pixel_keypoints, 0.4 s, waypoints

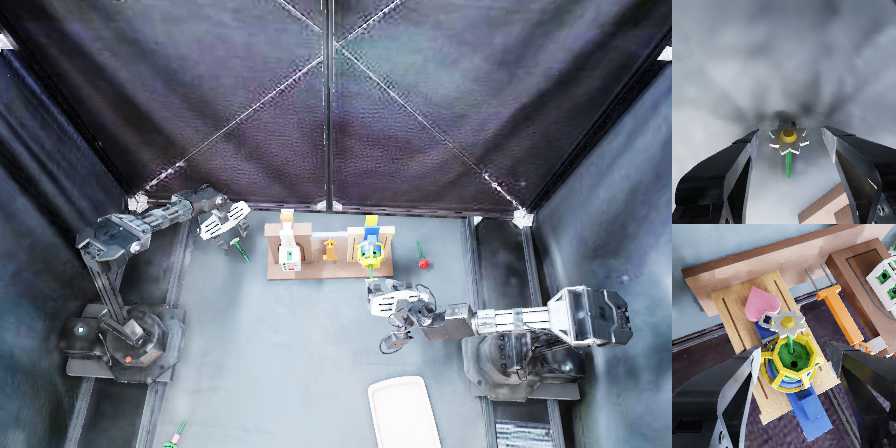R 108 151 1163, -42 -29 86, -89 -2 -45, 51. L -299 46 1364, 5 50 87, 79 -55 27, 50. Camera 1267, 1 -44 -90

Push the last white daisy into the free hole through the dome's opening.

R569621500555589502529591499 L390494502408516501391534502
